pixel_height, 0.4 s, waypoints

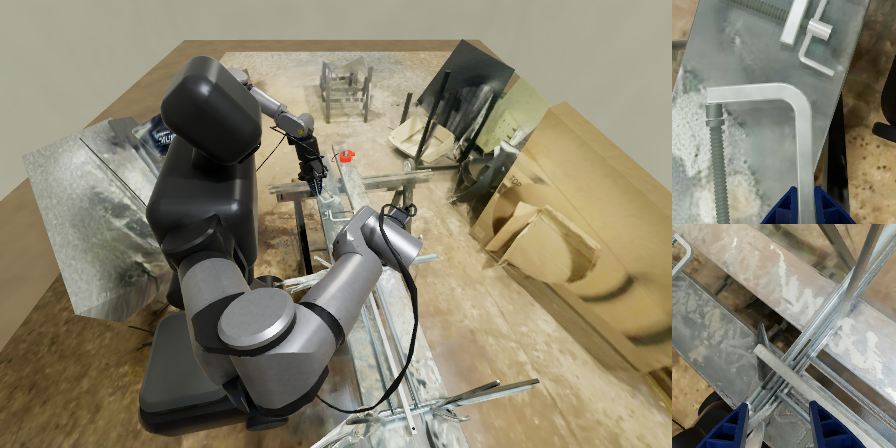R 104 617 463, 11 82 56, 76 29 -58, 31. L -78 793 887, 17 94 -29, -86 0 -51, 8. Camera 831, 0 74 67, 100 0 0

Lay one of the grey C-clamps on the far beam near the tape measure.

R374249214500500500501 L341180044504462493492
